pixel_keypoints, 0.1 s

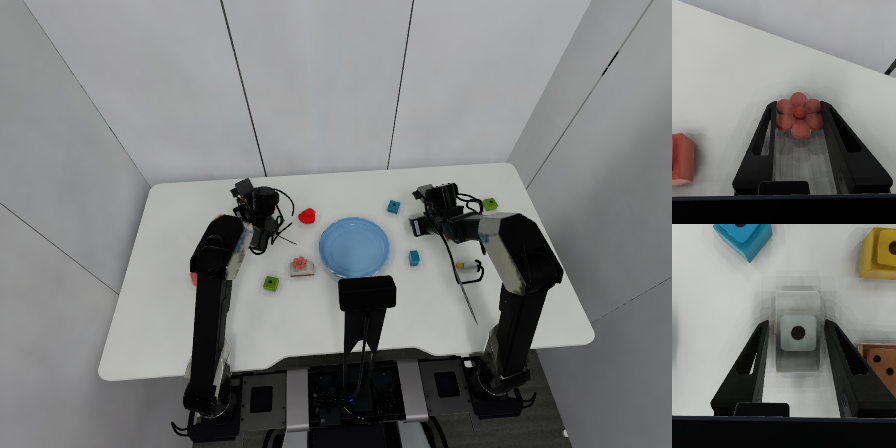R 242 -7 1029, -19 -6 98, 95 -28 16, 46. L -278 -77 1091, -51 -45 73, 83 -47 29, 37. Camera 878, -1 -56 -83

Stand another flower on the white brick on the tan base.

R604500493572501493596491495 L424488500416458498403467502
